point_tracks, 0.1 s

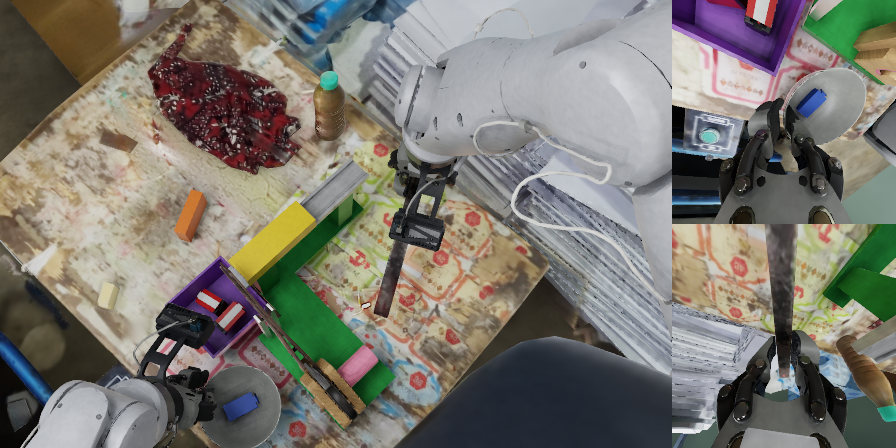R 120 -59 973, -1 31 95, -96 -27 8, 20. L -183 236 916, 25 10 96, 93 26 -26, 2. Camera 998, 0 -32 -95
0: (428.9, 150.4, 0.859)
1: (430.3, 188.0, 0.971)
2: (404.0, 180.7, 0.974)
10: (161.4, 408.3, 0.800)
11: (211.7, 396.1, 0.913)
12: (197.8, 390.9, 0.919)

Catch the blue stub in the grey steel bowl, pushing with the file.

0: (427.3, 176.1, 0.872)
1: (423.6, 209.0, 0.985)
2: (410.4, 206.8, 0.986)
10: (162.9, 409.1, 0.804)
11: (212.2, 396.7, 0.917)
12: (199.7, 392.0, 0.922)
